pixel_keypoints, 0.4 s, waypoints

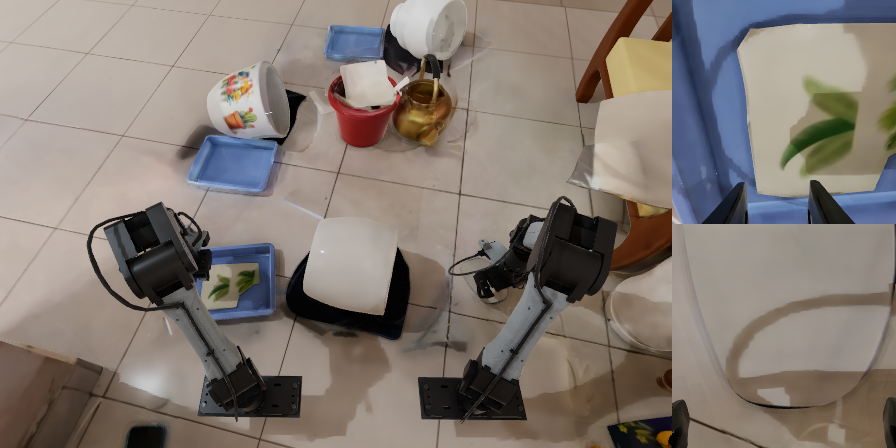R 430 170 1017, 0 56 83, 94 -29 19, 98. L -362 141 1014, 4 55 84, 100 -6 -1, 30. Camera 1008, -2 -52 -85

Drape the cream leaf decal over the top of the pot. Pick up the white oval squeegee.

R678562502641603503679581502 L346544501371574503355576502
